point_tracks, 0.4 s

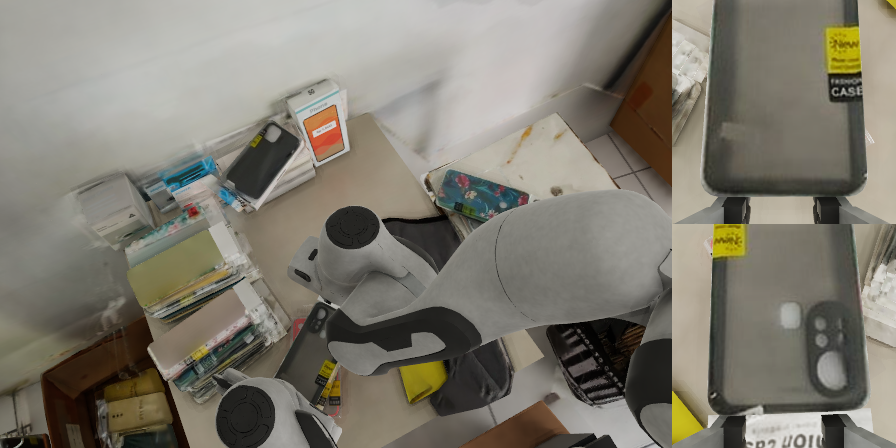R 11 143 904, -4 50 87, -87 -44 22, 36. L -84 301 843, 6 30 95, 89 42 -19, 35. Camera 962, 0 -39 -92
0: (345.8, 277.7, 0.799)
1: (356.3, 313.1, 0.898)
2: (328.3, 297.7, 0.910)
10: (271.6, 410.8, 0.729)
11: (299.6, 415.8, 0.838)
12: (270.4, 399.2, 0.848)

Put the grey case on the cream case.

0: (341.2, 297.2, 0.816)
1: (350.3, 330.0, 0.914)
2: (322.8, 314.8, 0.925)
10: (283.6, 400.5, 0.754)
11: (310.0, 404.9, 0.864)
12: (281.2, 388.0, 0.875)
